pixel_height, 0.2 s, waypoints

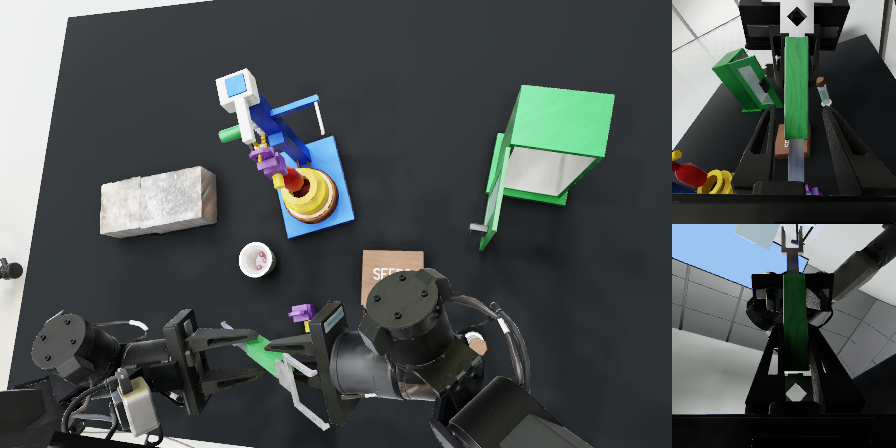R -175 461 -53, -97 25 0, 10 41 -91, 18. L -211 480 -52, 99 7 13, 9 40 -91, 36. Camera 703, -23 96 18, 97 23 0

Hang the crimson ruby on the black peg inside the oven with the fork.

R281358242510498495482 L230343226498494500501
